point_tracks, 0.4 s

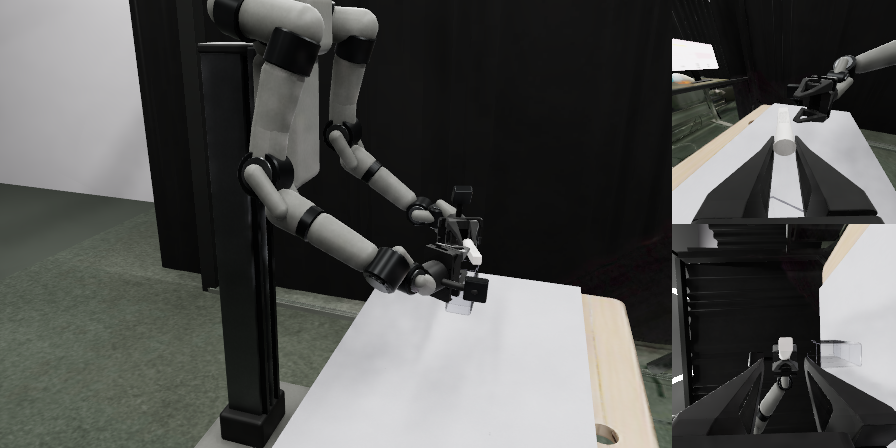R 258 76 1125, 72 -24 66, -1 94 35, 49. L 289 46 1215, 0 35 -94, -100 0 0, 25. Base. Camera 644, 0 -94 -34
0: (427.2, 279.2, 1.046)
1: (464.5, 245.5, 1.113)
2: (461.5, 276.6, 1.137)
10: (456.5, 225.9, 1.327)
11: (457.4, 245.1, 1.215)
12: (477.7, 245.0, 1.215)
base: (0.000, 0.000, 0.000)

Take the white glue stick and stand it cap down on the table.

0: (427.6, 279.7, 1.055)
1: (464.6, 246.1, 1.121)
2: (461.6, 277.2, 1.146)
10: (456.6, 225.8, 1.327)
11: (458.0, 244.9, 1.215)
12: (477.3, 244.9, 1.214)
